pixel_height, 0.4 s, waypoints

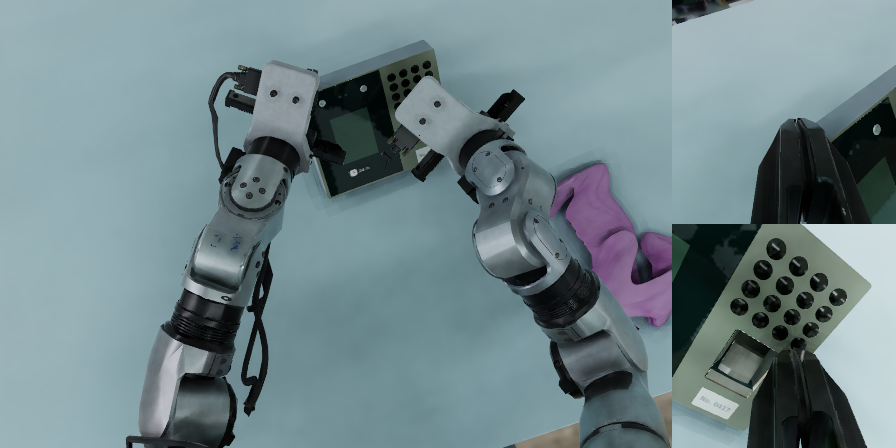R 108 763 270, -29 67 68, 64 -40 66, 0. L -26 729 285, 29 41 86, 95 1 -32, 0. Camera 847, 0 98 18, 100 0 0

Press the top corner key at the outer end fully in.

R437103086505500501500 L310089104495500500500
